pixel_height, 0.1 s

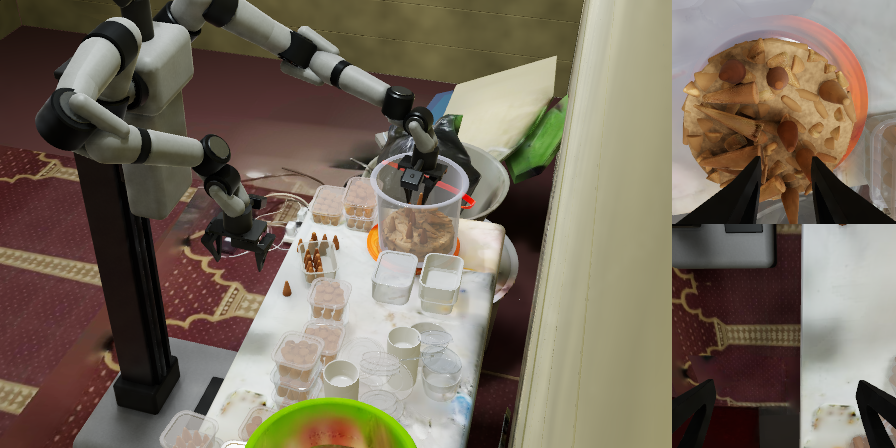R -197 1107 1346, -4 100 1, 95 4 -30, 89. L 185 1139 1605, -12 98 -13, -92 -7 38, 31. Camera 1274, 0 60 80, 100 0 0

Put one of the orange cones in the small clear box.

R239261167 L415203127500500501500
